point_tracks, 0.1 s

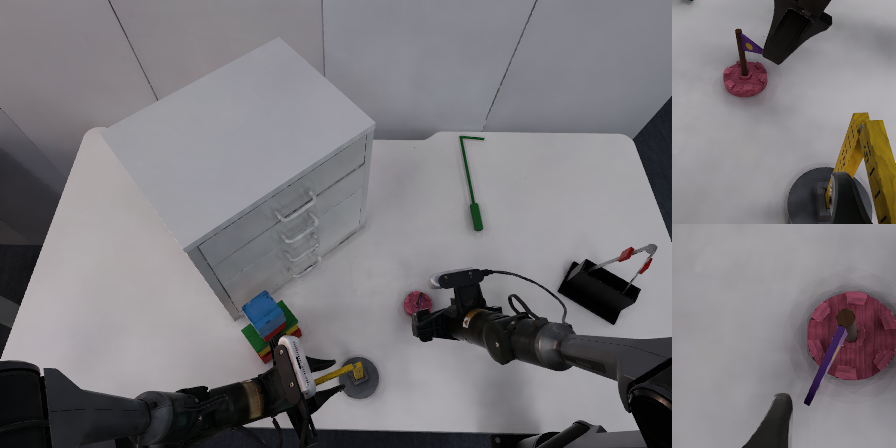R 192 169 841, -25 5 97, 96 -14 26, 84. L -8 244 714, 81 -5 59, 37 82 -44, 33. Camera 892, -1 -48 -88
0: (473.4, 324.5, 0.725)
1: (413.0, 319.5, 0.827)
2: (462.7, 308.8, 0.854)
10: (263.3, 397.8, 0.644)
11: (337.4, 393.6, 0.702)
12: (325.3, 361.2, 0.726)

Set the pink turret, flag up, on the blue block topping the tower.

0: (470.9, 324.6, 0.730)
1: (411.0, 320.7, 0.832)
2: (459.1, 302.7, 0.860)
10: (263.4, 398.0, 0.643)
11: (337.7, 394.1, 0.702)
12: (325.3, 361.1, 0.726)
